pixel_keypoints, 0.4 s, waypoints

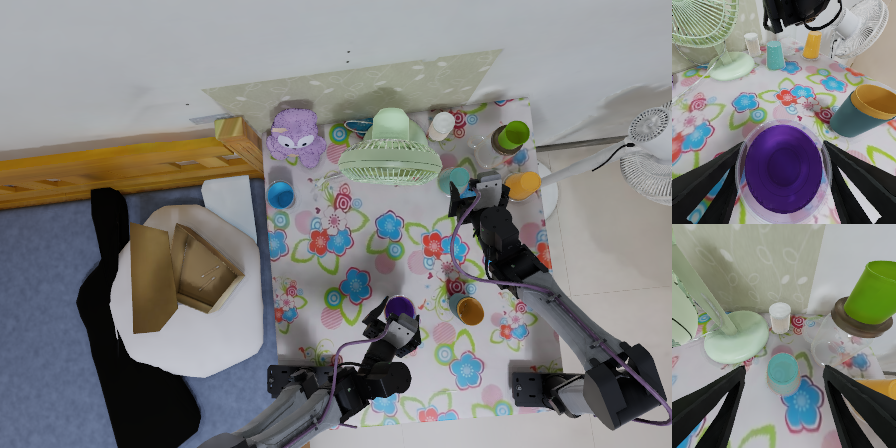R 312 -94 903, -11 -81 58, 98 -18 -6, 77. L 151 203 907, 47 -70 54, 86 51 -9, 77. Camera 1057, -7 -7 -99

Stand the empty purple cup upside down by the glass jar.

R654509493611452488655441500 L543690495583639487549609497
